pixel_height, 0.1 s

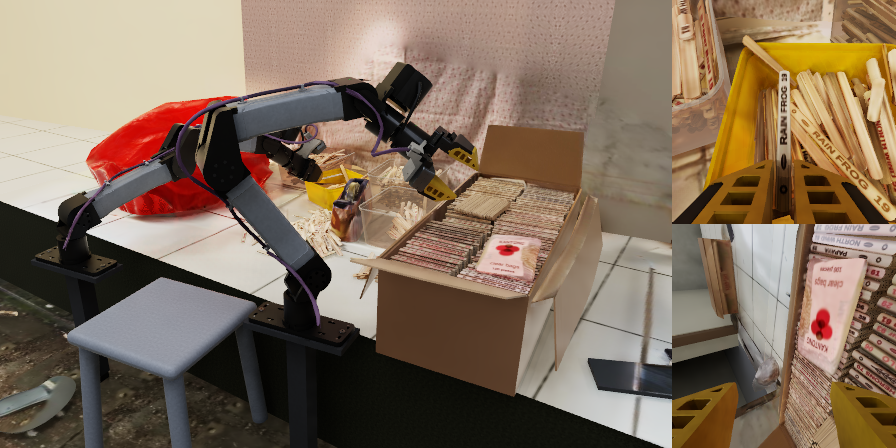R 216 308 945, 79 54 -30, -51 84 17, 56. L -55 535 1670, 65 58 49, 61 0 -80, 8. Camera 614, 0 38 92, 100 0 0

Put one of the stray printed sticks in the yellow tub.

R462180306500500500501 L319173088505499494492
